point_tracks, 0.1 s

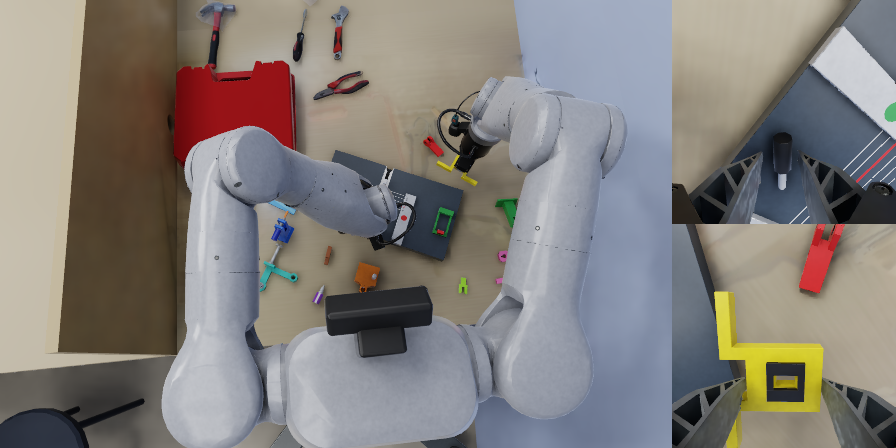R 324 -156 1081, 1 29 96, 54 -81 24, 48. L 89 -1 1069, 11 13 99, -33 -93 16, 25. Camera 1057, 0 -30 -95
0: (480.0, 138.5, 0.967)
1: (459.1, 172.2, 1.073)
2: (471.6, 151.2, 1.089)
10: (370.8, 216.7, 0.951)
11: (369.0, 215.4, 1.073)
12: (375.2, 232.2, 1.066)

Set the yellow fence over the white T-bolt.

0: (463.6, 140.8, 0.959)
1: (448.4, 167.7, 1.071)
2: (452.7, 159.9, 1.077)
10: (363.3, 218.1, 0.952)
11: (366.2, 215.6, 1.073)
12: (372.9, 232.9, 1.065)
